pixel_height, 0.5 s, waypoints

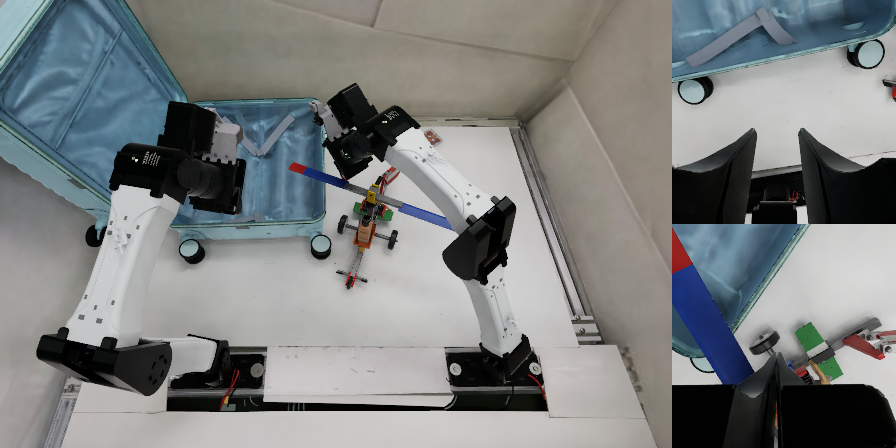R 9 658 526, -37 82 43, 77 2 64, 0. L -215 577 383, 10 86 51, 98 0 -19, 36. Camera 850, -1 86 51, 100 1 0

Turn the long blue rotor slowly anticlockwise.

R329200181499502497500 L229205273500500500501
